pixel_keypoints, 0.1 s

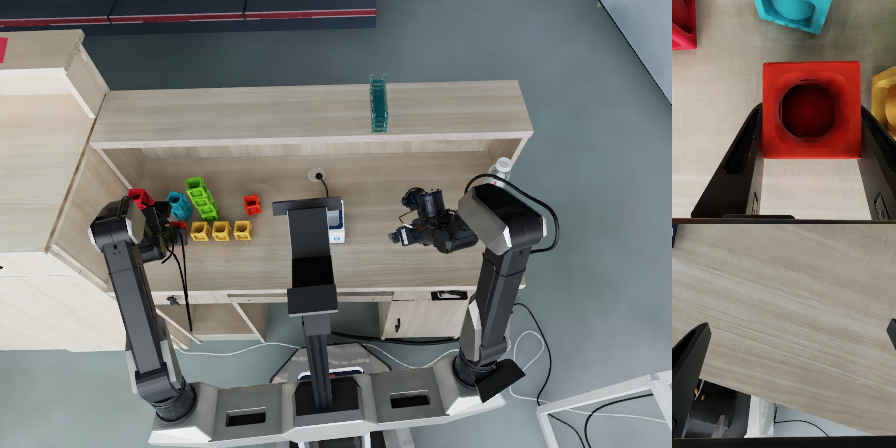R 196 15 1102, -21 -4 98, 95 -26 19, 106. L -476 25 1242, 0 -18 98, 100 -3 -1, 44. Camera 1108, -2 -50 -87

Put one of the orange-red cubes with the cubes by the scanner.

L327526506352513505336514505
